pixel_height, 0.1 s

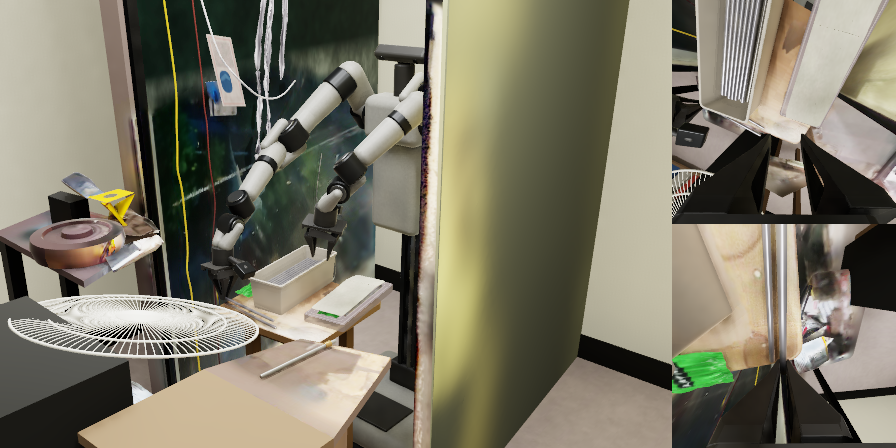R -300 816 1681, -2 100 -10, -67 -8 -74, 7. L -38 675 1627, -11 99 12, 96 14 -23, 35. Camera 853, 0 34 94, 100 0 0

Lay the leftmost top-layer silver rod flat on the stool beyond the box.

R224295039499499500493 L326258167495510496501
